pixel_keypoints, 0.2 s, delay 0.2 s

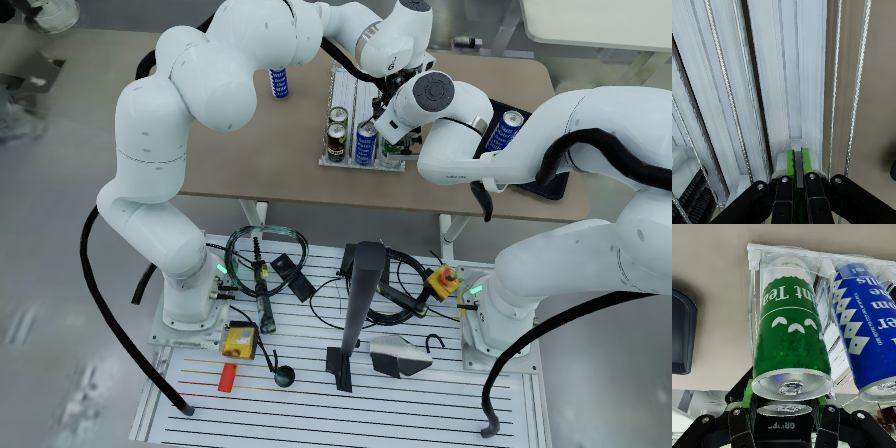R 156 -280 998, -2 -15 99, -100 3 -2, 53. L 160 -285 1089, -2 50 86, 100 8 -3, 10. Camera 907, 1 -43 -90

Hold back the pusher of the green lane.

R568332503567342502552343503 L562304499558354499551354499
